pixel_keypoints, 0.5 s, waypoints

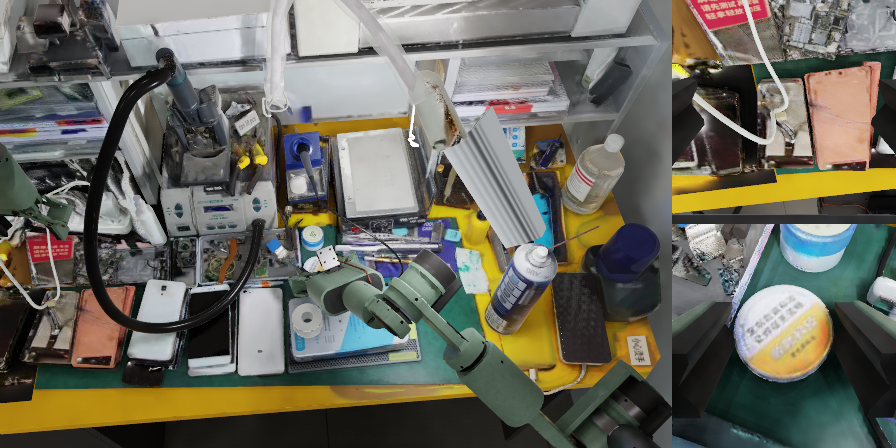R -32 78 1032, -30 -12 95, 91 -35 24, 48. L -457 14 889, 0 51 86, 100 6 -4, 75. Camera 941, 0 -52 -85

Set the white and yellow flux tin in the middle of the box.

R503585490467574492499553491 L163448500232516500171511500
